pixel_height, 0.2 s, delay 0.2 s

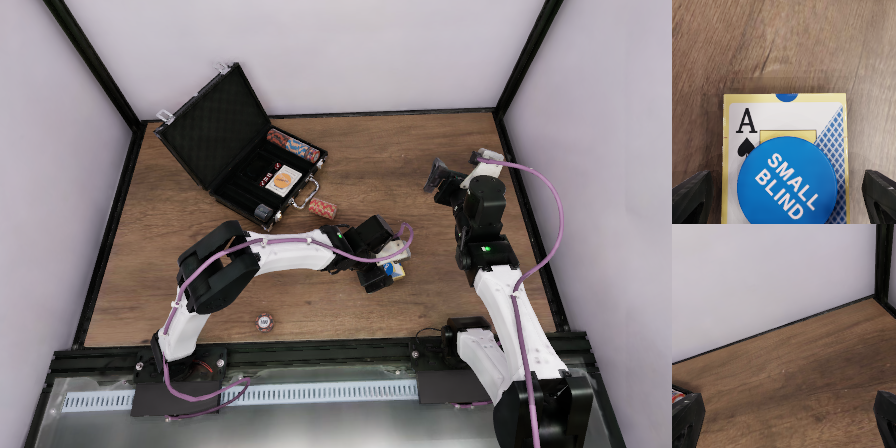R 247 663 502, 3 25 97, 95 29 -10, 89. L 103 895 375, 49 86 14, 28 0 -96, 78. Camera 923, -1 87 49, 100 1 0

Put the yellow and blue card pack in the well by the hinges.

L382268026500500499501
